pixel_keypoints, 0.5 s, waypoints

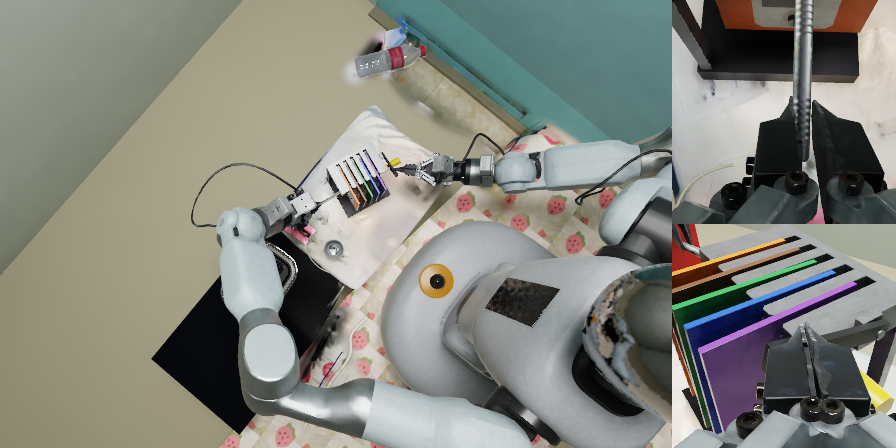R 162 -146 1104, -95 -7 30, 11 -99 10, 0. L -48 -54 1147, 54 -22 81, 49 87 -9, 7. Camera 1286, 0 -10 -99

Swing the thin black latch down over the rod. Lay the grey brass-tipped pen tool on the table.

R606427516559430516560419516 L456484500484476500482467500
